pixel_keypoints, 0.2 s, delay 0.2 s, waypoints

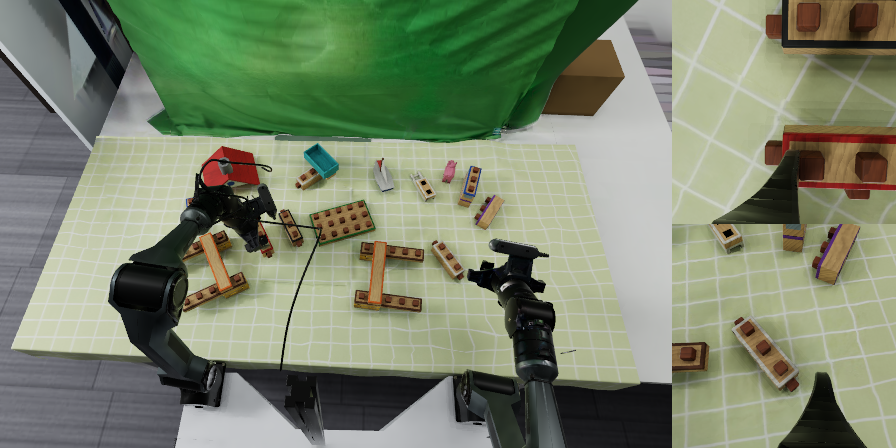R 346 94 860, 14 -24 96, 98 15 -10, 44. L -196 23 1012, 23 34 91, 44 80 -41, 77. Camera 977, 0 -46 -89

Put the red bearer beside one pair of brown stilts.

R675599500643562500677570499 L390496497416534506409507489
